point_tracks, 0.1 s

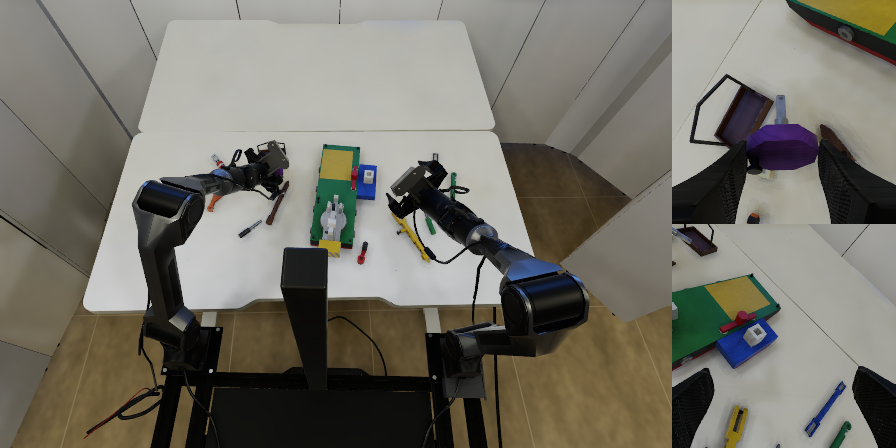R 170 -103 943, -32 -46 83, 70 -70 -12, 99. L -176 -153 1106, 22 -22 95, 57 82 6, 48. Camera 968, 2 -50 -87
0: (432.1, 201.6, 0.843)
1: (388.6, 198.7, 0.950)
2: (424.1, 163.5, 0.936)
10: (256.4, 174.0, 0.992)
11: (280.7, 180.0, 1.108)
12: (266.9, 160.0, 1.104)

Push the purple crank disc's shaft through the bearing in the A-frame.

0: (422.5, 192.6, 0.850)
1: (385.0, 198.1, 0.966)
2: (417.3, 161.0, 0.953)
10: (250.7, 173.1, 0.977)
11: (278.0, 170.4, 1.087)
12: (266.8, 152.5, 1.076)
